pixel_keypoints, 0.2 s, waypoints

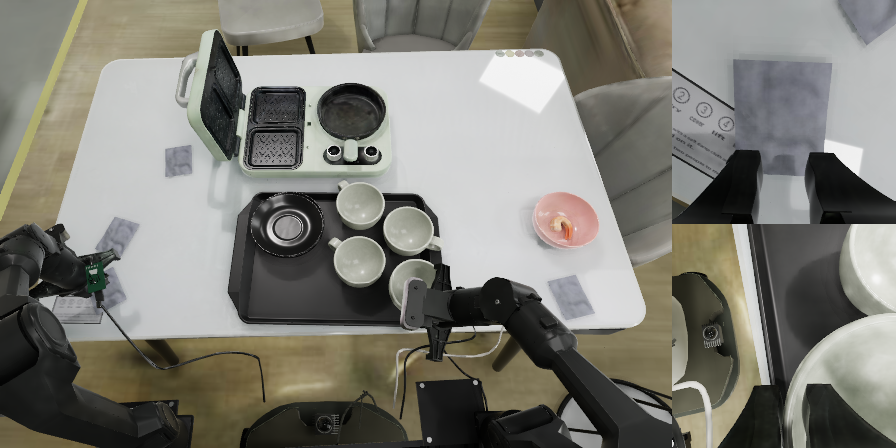R 136 157 756, -46 24 86, 15 -93 34, 9. L -477 121 834, -3 39 92, 84 -49 23, 20. Camera 856, -1 -44 -90

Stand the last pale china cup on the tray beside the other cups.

R622625508575639509575623505 L226565507279576512240607501
